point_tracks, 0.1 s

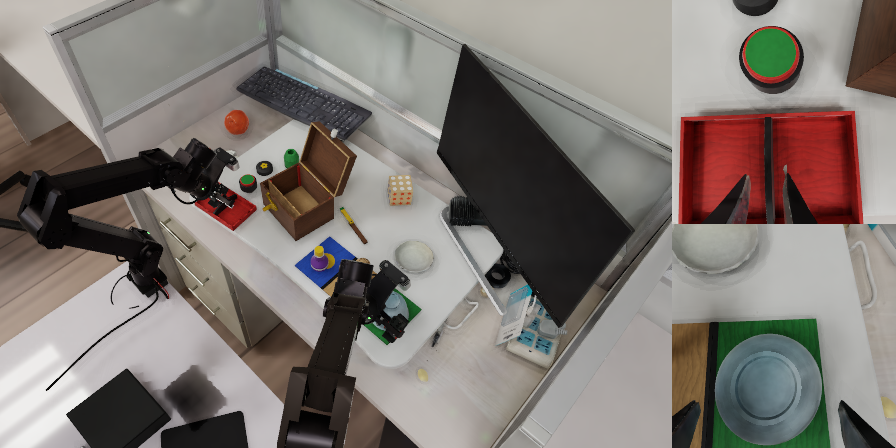R 104 181 1130, 48 12 87, 67 59 -45, 86. L -291 -68 1327, 31 21 93, 79 48 -37, 23. Camera 1063, 0 -61 -79
0: (360.1, 309.2, 1.025)
1: (367.2, 292.4, 1.153)
2: (402.4, 324.8, 1.106)
10: (194.5, 183.8, 1.215)
11: (227.2, 201.1, 1.318)
12: (214.9, 193.2, 1.335)

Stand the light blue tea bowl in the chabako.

0: (361.8, 309.1, 1.033)
1: (367.9, 292.0, 1.162)
2: (403.7, 324.3, 1.114)
10: (194.0, 182.6, 1.211)
11: (226.9, 200.3, 1.314)
12: (214.4, 192.2, 1.331)
